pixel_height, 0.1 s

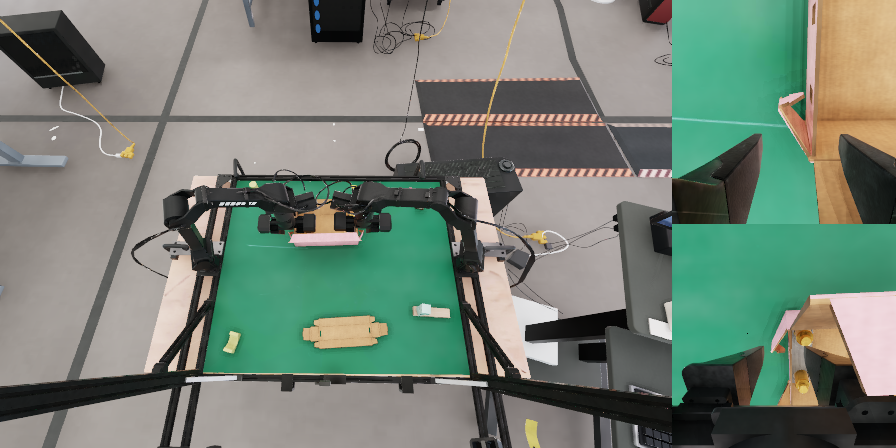R 79 937 400, -2 100 0, -100 -2 1, 40. L -166 938 396, 0 100 0, 100 0 1, 42. Camera 1027, -1 91 41, 100 1 0

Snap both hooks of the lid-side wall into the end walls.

R361232081499500499501 L291233082500500500499
